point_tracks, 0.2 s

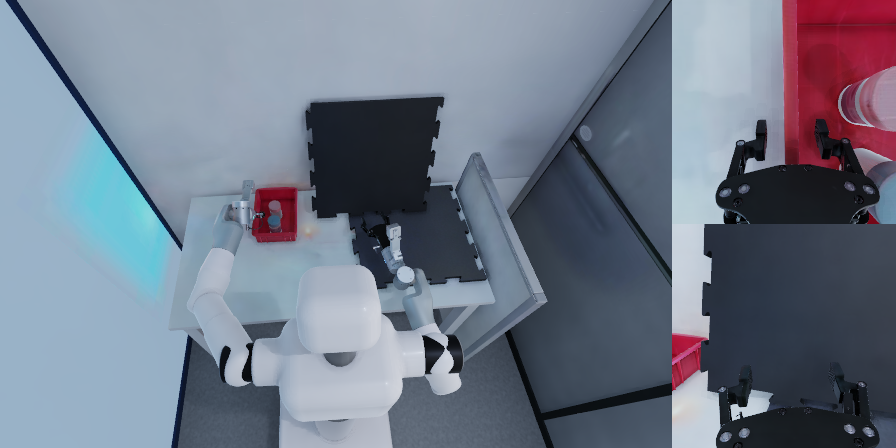R 139 -21 1305, -35 -82 46, 94 -29 20, 70. L -336 -37 1454, -4 -1 100, 100 -4 4, 44. Camera 1246, 1 -56 -83
0: (386.6, 245.6, 1.250)
1: (362.2, 221.9, 1.296)
2: (384.2, 215.0, 1.314)
10: (249.4, 214.6, 1.334)
11: (263.0, 214.9, 1.456)
12: (247.6, 215.4, 1.453)

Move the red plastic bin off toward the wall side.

10: (249.3, 214.7, 1.339)
11: (262.9, 214.8, 1.461)
12: (247.5, 215.4, 1.458)
